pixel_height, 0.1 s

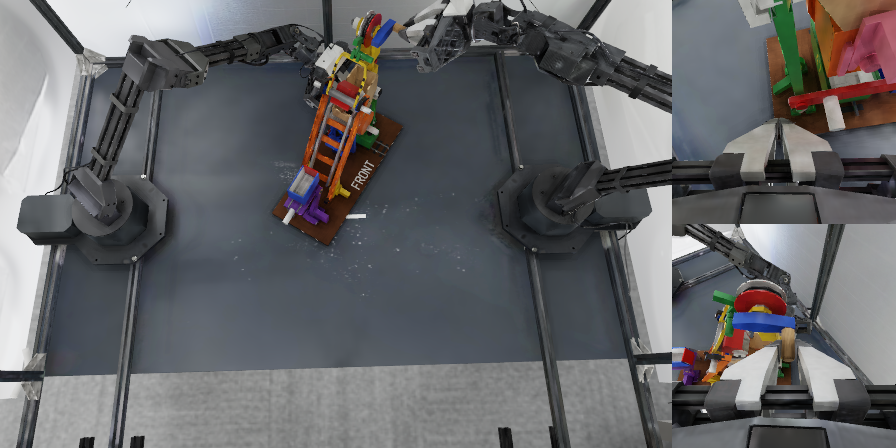R 117 659 562, -74 52 44, 51 1 86, 14. L 21 947 616, 68 65 -35, -59 20 -78, 1. Camera 968, -1 95 30, 100 1 0

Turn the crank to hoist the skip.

R408027325501500502486 L348103007499500503499
